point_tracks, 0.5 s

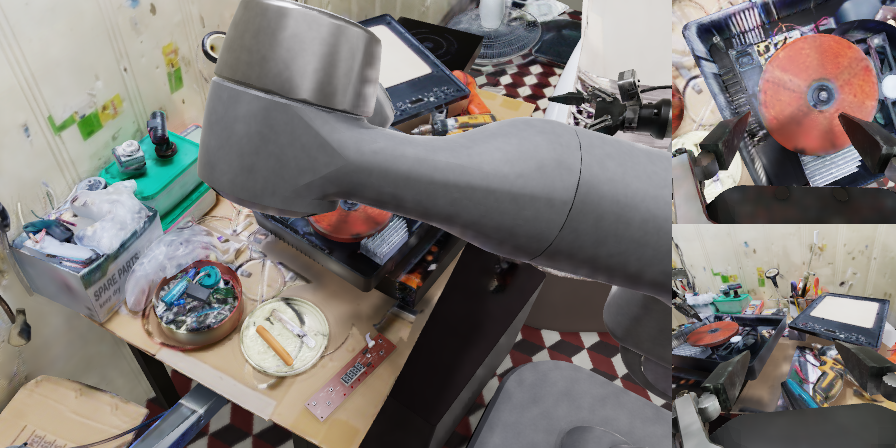R 386 -202 1002, -90 -13 41, 37 -72 59, 88. L -1 -36 946, -8 33 94, 89 -41 22, 88. Camera 833, 0 -67 -74
0: (619.9, 117.0, 0.952)
1: (542.3, 131.7, 0.970)
2: (551.0, 96.5, 1.034)
10: (341.3, 174.2, 0.833)
11: (362.5, 190.6, 0.958)
12: (307.3, 215.7, 0.934)

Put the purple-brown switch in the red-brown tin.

0: (620.0, 116.8, 0.952)
1: (542.4, 131.7, 0.970)
2: (551.0, 96.4, 1.034)
10: (366.1, 149.4, 0.877)
11: (383.7, 166.3, 1.001)
12: (328.6, 184.8, 0.982)
